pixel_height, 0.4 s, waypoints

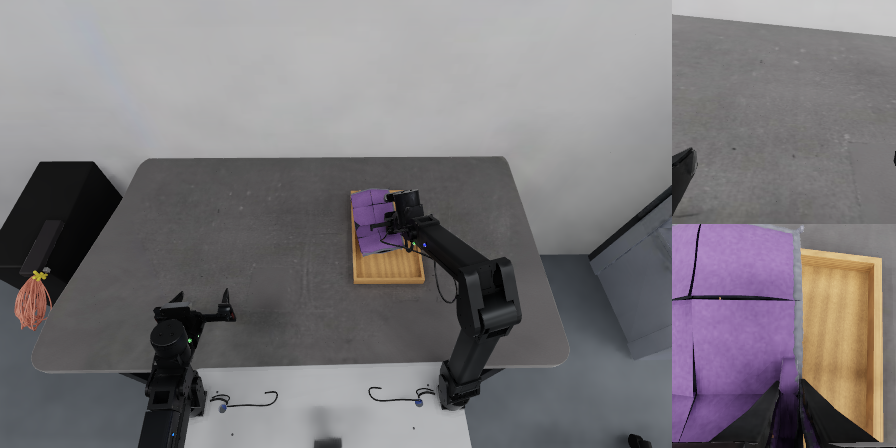R 166 883 587, -9 77 63, 99 -1 15, 9. L -333 868 354, 2 31 95, 99 -10 1, 114. Camera 981, 0 84 55, 100 0 0

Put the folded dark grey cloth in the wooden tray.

R407224072503513500491
